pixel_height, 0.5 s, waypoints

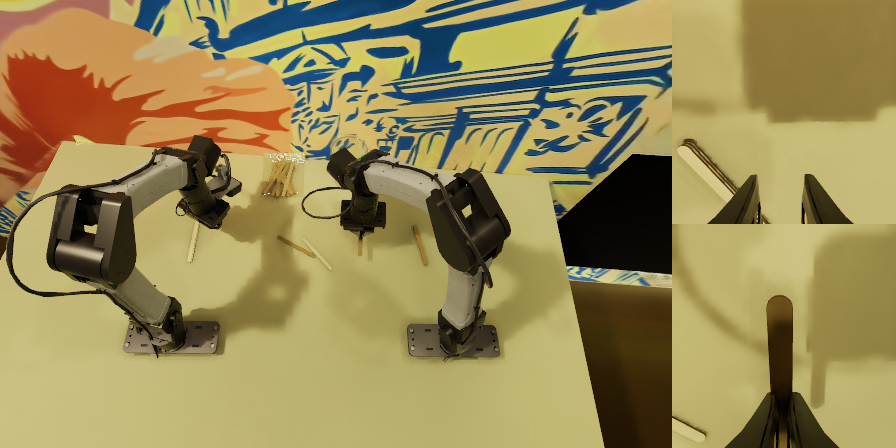R 80 870 443, 2 100 -4, 100 -2 -6, 8. L -279 863 462, 2 100 2, 85 0 -52, 23. Camera 925, 2 88 47, 100 -2 0

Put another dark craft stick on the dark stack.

R396232071504473501498 L231219084504535498501
